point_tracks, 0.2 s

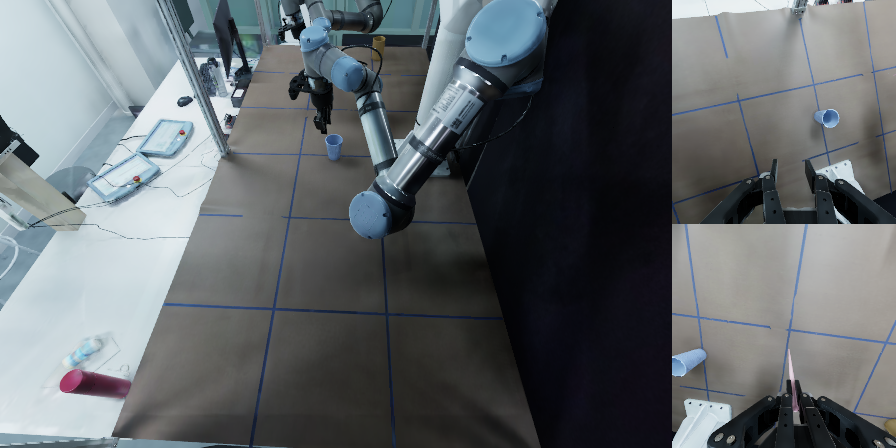R -139 -845 1483, 27 56 78, -8 -80 60, 8. L -37 -351 1034, 6 45 89, 27 -87 42, 44. Camera 1013, -1 -57 -82
0: (300.5, 34.8, 1.389)
1: (309.0, 61.1, 1.474)
2: (308.9, 58.6, 1.491)
10: (322.3, 98.4, 0.927)
11: (328.3, 119.9, 1.048)
12: (323.2, 132.9, 1.021)

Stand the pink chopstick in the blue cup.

0: (298.9, 45.9, 1.320)
1: (308.8, 73.0, 1.398)
2: (308.8, 71.4, 1.412)
10: (322.3, 98.4, 0.927)
11: (328.3, 119.9, 1.048)
12: (323.2, 133.0, 1.021)
